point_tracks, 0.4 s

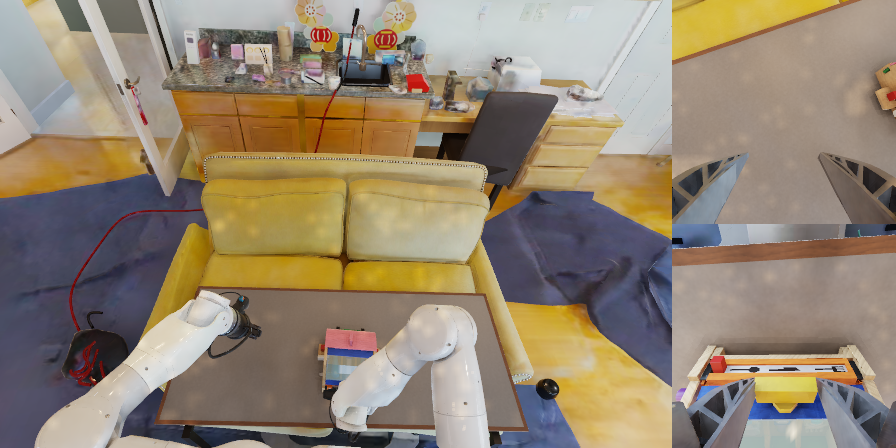R 36 525 1111, -2 32 95, -100 -7 1, 44. L -280 331 1093, 9 39 92, 94 28 -21, 59. Camera 1451, 3 -67 -74
0: (349.4, 394.6, 0.997)
1: (357.4, 390.2, 1.111)
2: (337.4, 388.6, 1.111)
10: (232.5, 324.8, 0.984)
11: (257.6, 334.1, 1.085)
12: (235.3, 325.4, 1.102)

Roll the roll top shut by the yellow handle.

0: (348.2, 394.4, 0.998)
1: (357.7, 389.8, 1.109)
2: (339.5, 389.0, 1.113)
10: (232.6, 324.8, 0.984)
11: (257.7, 334.1, 1.085)
12: (235.3, 325.3, 1.102)
